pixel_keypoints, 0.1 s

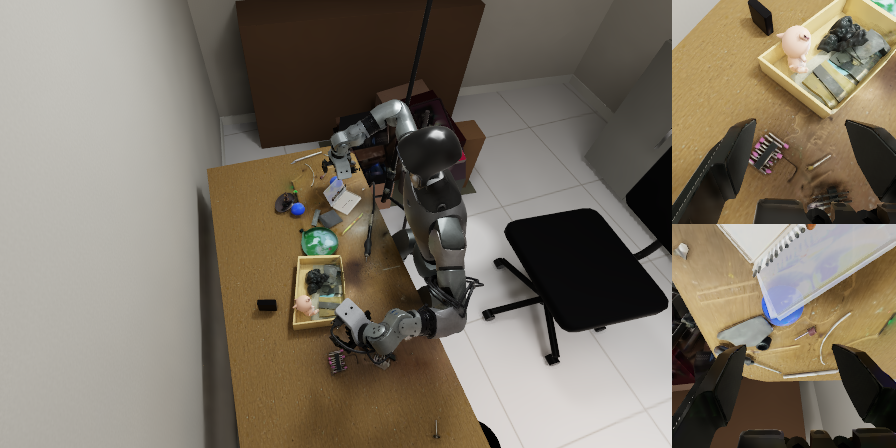R -3 -200 1397, -10 39 92, -96 21 -19, 70. L 16 264 989, -51 6 86, 68 -58 45, 72. Camera 1079, 1 -60 -80

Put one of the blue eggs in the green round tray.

R504400519513423518487432515 L533666500519633502493673498
